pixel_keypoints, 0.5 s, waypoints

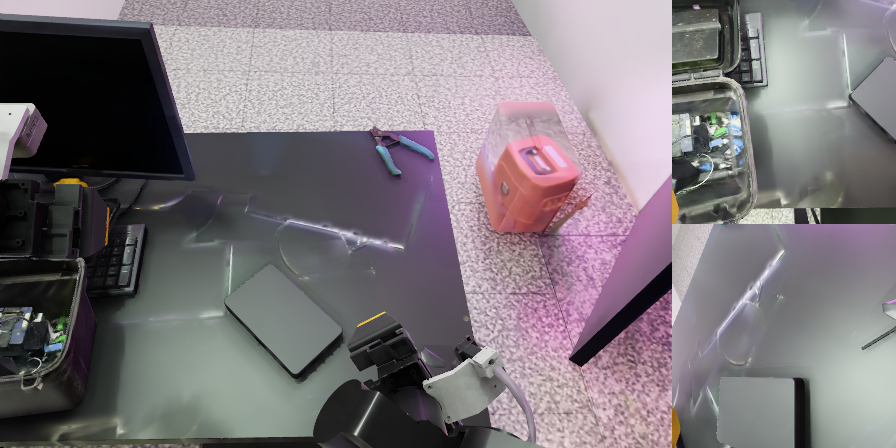R 77 158 566, 3 -31 95, 52 82 25, 93. L -283 4 465, 0 14 99, 100 0 0, 93. Camera 696, 0 -60 -80

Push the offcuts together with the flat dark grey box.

done
